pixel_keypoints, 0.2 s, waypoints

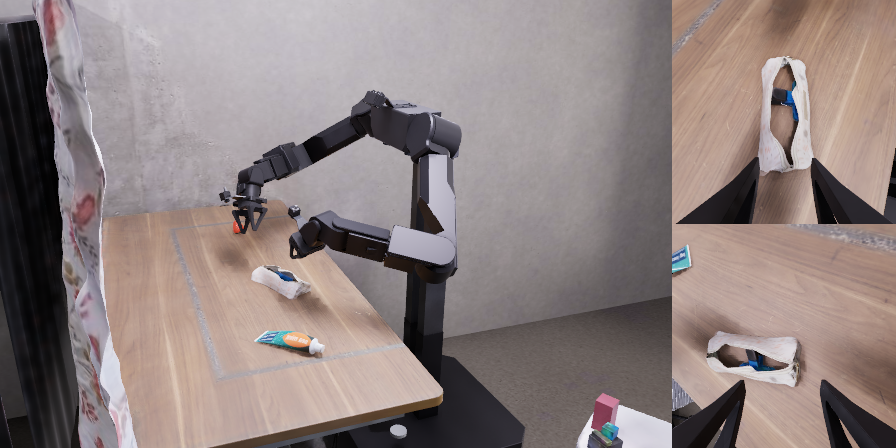R -271 14 1856, 0 97 -22, -68 17 72, 59. L -108 83 1708, -44 49 75, 72 -30 63, 40. Base. Camera 799, 0 -94 -34

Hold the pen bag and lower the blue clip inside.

R415451500422504498406511502 L480513500472537502454549499
